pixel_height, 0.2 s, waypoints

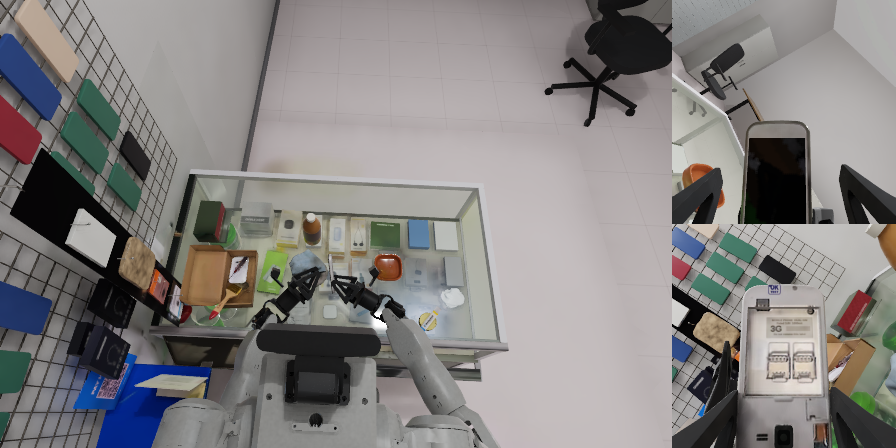R 24 1160 372, -87 -23 44, 4 84 54, 59. L -39 1135 391, 70 -27 66, 14 -85 -50, 78. Camera 1336, 2 90 44, 100 -2 0

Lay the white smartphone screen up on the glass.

R337279190498504507489 L319272198499505493499
